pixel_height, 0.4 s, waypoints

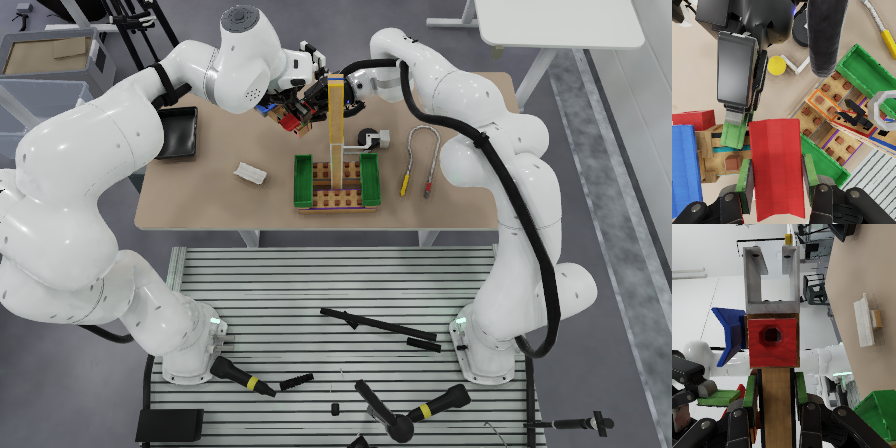R -115 855 716, -87 0 -50, 0 100 -1, 32. L -104 802 665, 20 96 18, 71 -2 -70, 44. Camera 1043, -1 91 41, 100 1 0

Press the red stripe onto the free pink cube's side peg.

R296113187500500500469 L298115240500500500460
